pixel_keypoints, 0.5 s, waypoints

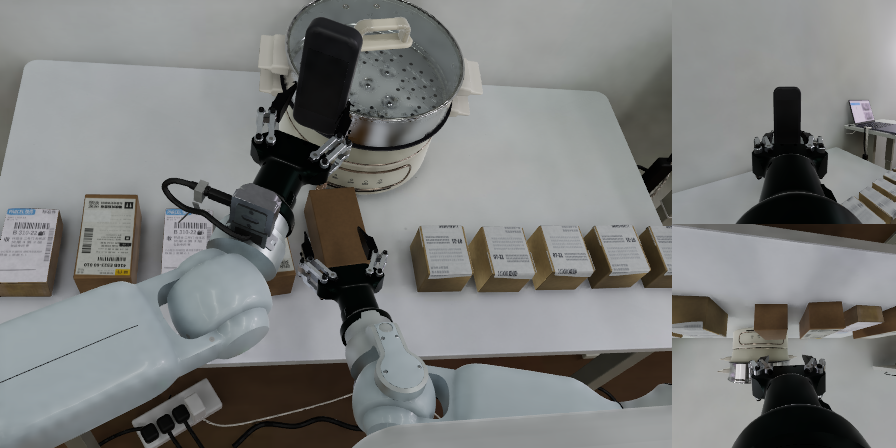R -5 13 943, -24 -66 71, -97 9 -25, 82. L -18 -151 771, 32 -77 55, 93 36 -5, 62. Camera 915, 16 -53 -83

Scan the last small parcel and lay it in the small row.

R534615547545523542479532543 L449421500501322501470305499
